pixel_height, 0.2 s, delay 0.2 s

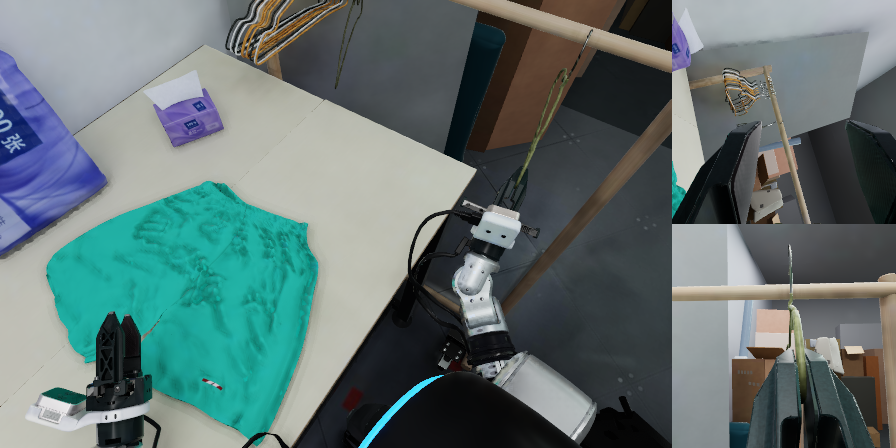R 274 484 402, 40 -56 73, 87 0 -49, 3. L -262 495 178, -11 -35 93, 11 -93 -34, 48. Camera 684, 0 84 55, 100 0 0

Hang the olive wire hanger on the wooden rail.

R528156206502506499497 L120324189500500500501
